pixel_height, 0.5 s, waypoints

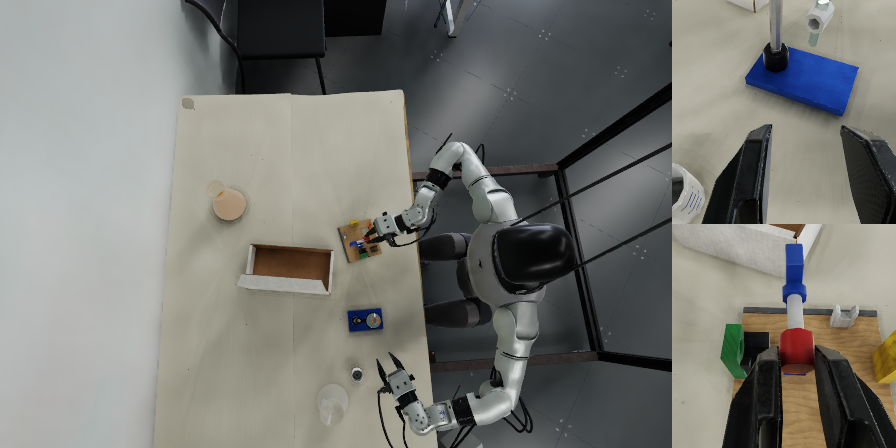R 98 1071 233, -79 55 -28, -32 2 95, 16. L 133 1060 -107, -38 47 80, 90 -2 44, 33. Camera 1143, 0 97 25, 100 0 0

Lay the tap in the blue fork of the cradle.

R369240048502506499485 L385359083500500500501
